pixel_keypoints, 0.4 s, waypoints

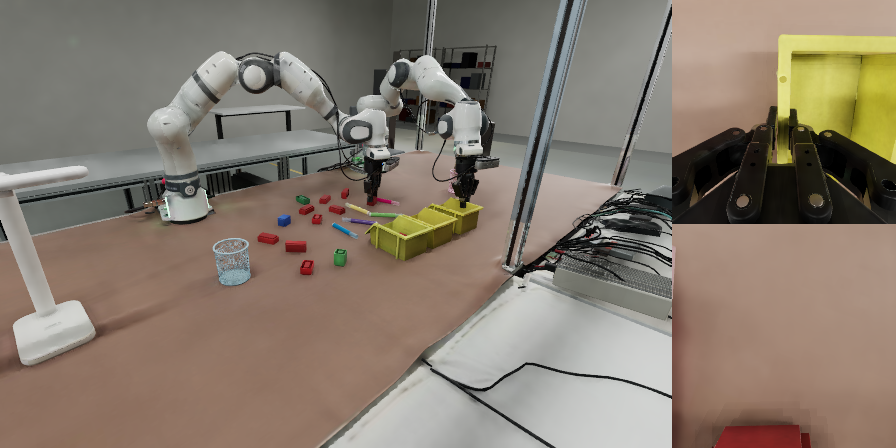R 149 -109 1443, 0 92 39, -44 35 -83, 42. L 464 -72 1261, 4 97 25, -79 18 -59, 10. Camera 505, 0 -92 -40

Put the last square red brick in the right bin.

R538401476538444465536446488 L629421500626471502628469497
